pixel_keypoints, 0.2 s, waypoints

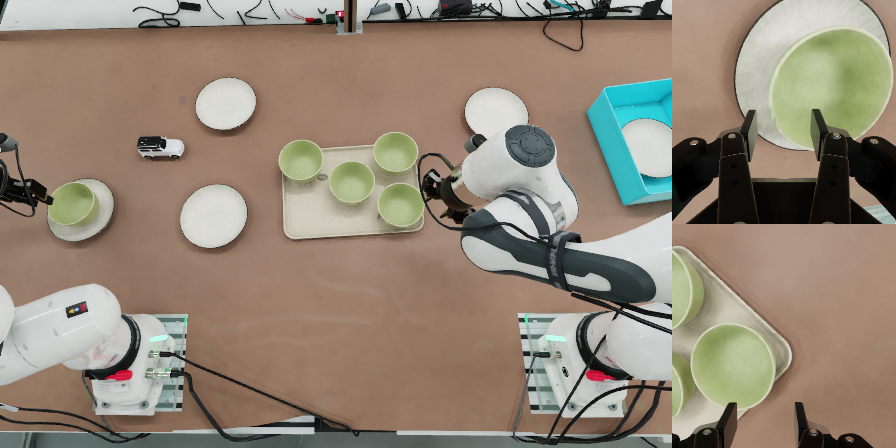R 226 -40 900, -12 19 98, 69 72 -5, 46. L -752 -57 1023, 22 33 92, 98 -8 -20, 45. Camera 1038, -2 -32 -95

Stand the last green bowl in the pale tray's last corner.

R621453500591460500609487500 L159434507217461506194464507
